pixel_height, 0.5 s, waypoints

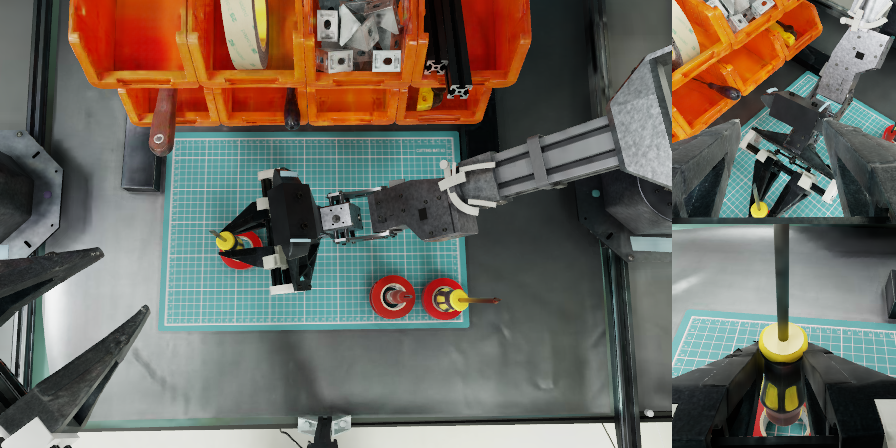R -125 582 71, -93 34 -13, -14 0 99, 19. L -143 297 2, 68 38 63, 68 1 -74, 45. Camera 678, 2 99 16, 100 -2 0

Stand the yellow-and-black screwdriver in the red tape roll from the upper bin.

R236244072500500498481 L102295381500500500501
